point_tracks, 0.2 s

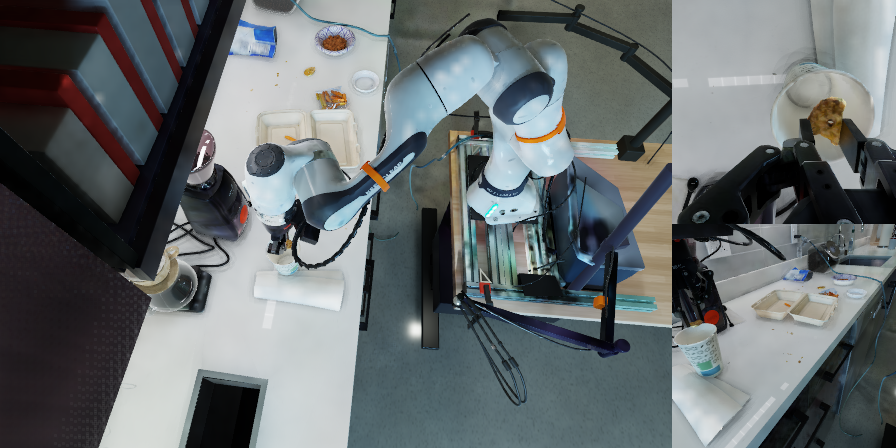R -130 44 1057, -2 45 89, -17 88 -45, 27. Camera 1114, -1 -45 -89
0: (278.5, 219.3, 0.950)
1: (285.4, 233.4, 1.067)
2: (281.0, 250.5, 1.046)

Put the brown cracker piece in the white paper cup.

0: (274.6, 218.7, 0.952)
1: (283.2, 232.6, 1.069)
2: (278.9, 249.6, 1.049)
